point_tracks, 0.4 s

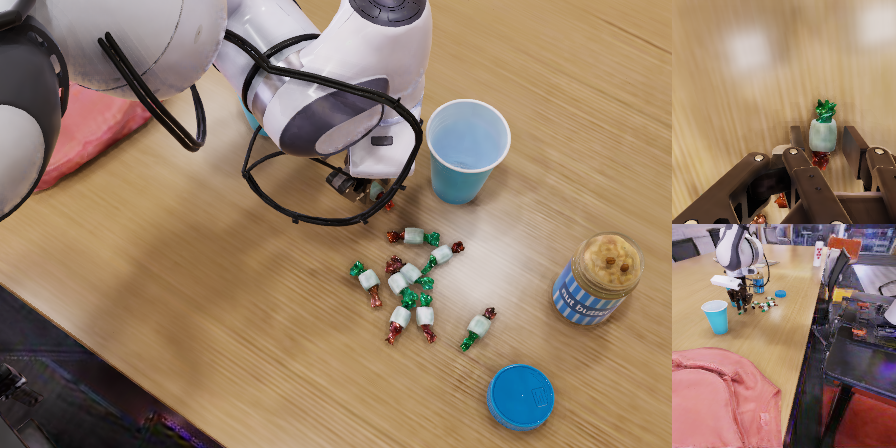R 44 -49 1011, 0 43 90, 70 -64 31, 34. Camera 921, 0 -42 -91
0: (376.8, 132.8, 0.903)
1: (356.7, 198.3, 1.003)
2: (387.2, 170.8, 1.020)

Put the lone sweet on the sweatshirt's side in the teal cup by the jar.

0: (377.4, 136.6, 0.911)
1: (357.4, 201.0, 1.012)
2: (387.6, 173.5, 1.028)
